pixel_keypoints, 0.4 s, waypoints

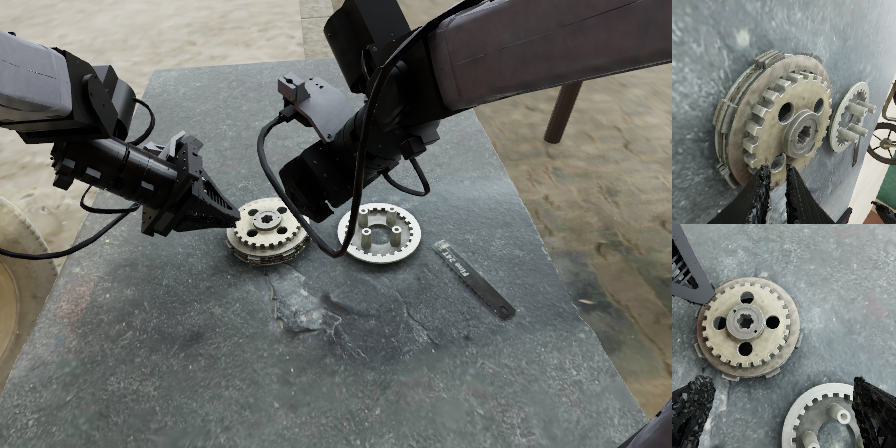R -19 -46 539, -43 28 86, 67 -54 51, 85. L -135 -9 574, 70 37 61, 66 -65 -37, 12. Camera 444, -3 -71 -70

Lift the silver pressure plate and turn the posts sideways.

R581346488507477487559413487 L296392416398454445374478454
